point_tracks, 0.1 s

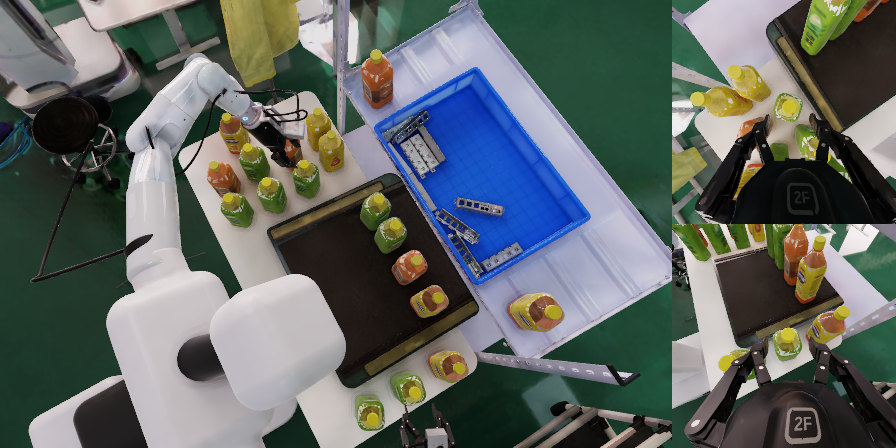R 222 489 1102, -5 -49 87, 100 -7 2, 65. L -124 -210 1294, 41 29 86, -10 96 -28, 66. Camera 1446, 0 -27 -96
0: (431.0, 451.4, 0.997)
1: (403.8, 409.1, 1.101)
2: (435.4, 406.7, 1.103)
10: (275.8, 138.6, 1.191)
11: (294.7, 169.4, 1.282)
12: (298.2, 144.4, 1.306)

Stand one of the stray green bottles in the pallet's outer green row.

0: (430.9, 451.4, 0.997)
1: (403.5, 409.0, 1.101)
2: (435.6, 406.6, 1.103)
10: (277.4, 140.1, 1.197)
11: (296.2, 170.5, 1.289)
12: (299.6, 145.6, 1.313)
